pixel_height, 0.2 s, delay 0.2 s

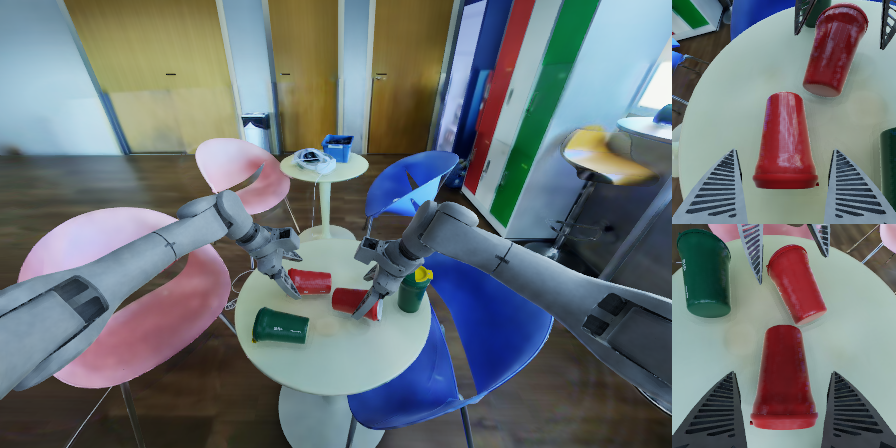R 72 587 529, -37 90 25, 31 -14 94, 119. L -116 588 606, 41 87 27, 5 27 -96, 119. Base. Camera 662, 0 54 84, 100 0 0

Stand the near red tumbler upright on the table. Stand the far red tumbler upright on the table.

R360298065500500500500 L302282057499501500499 B500500500
